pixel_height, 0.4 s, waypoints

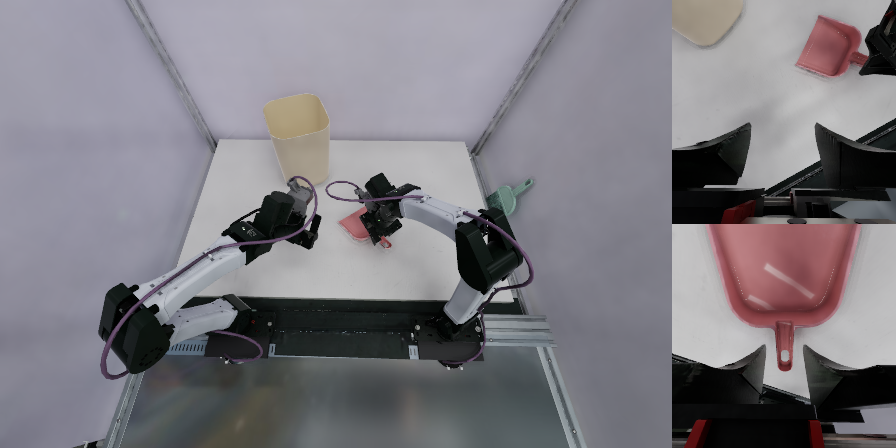R 145 785 401, -14 97 20, 84 1 55, 54. L -106 696 382, 40 66 63, 87 -5 -50, 96. Camera 835, -1 87 50, 100 1 0

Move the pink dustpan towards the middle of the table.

R380237043499499499490 L303229140500500500500
